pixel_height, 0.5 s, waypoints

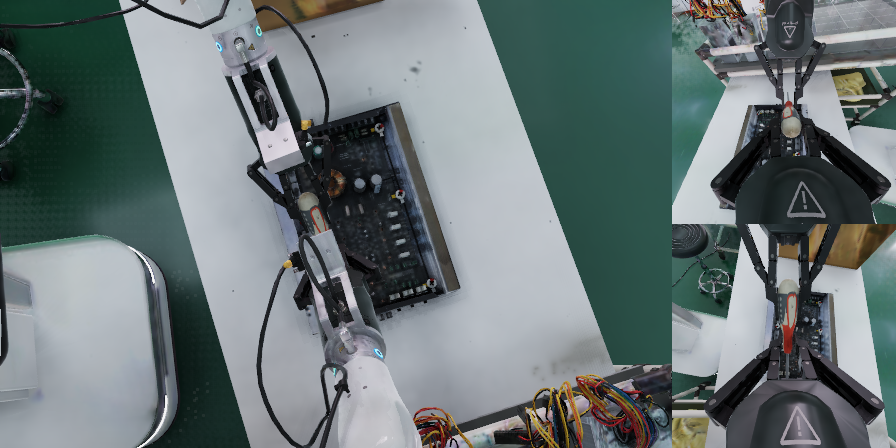R -11 1153 160, -14 78 61, 93 -10 34, 21. L -28 1133 200, 33 58 -74, -93 10 -35, 28. Camera 1354, 0 99 17, 100 0 0

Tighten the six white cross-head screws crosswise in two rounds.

R327249200500500500529 L315221221499500500472
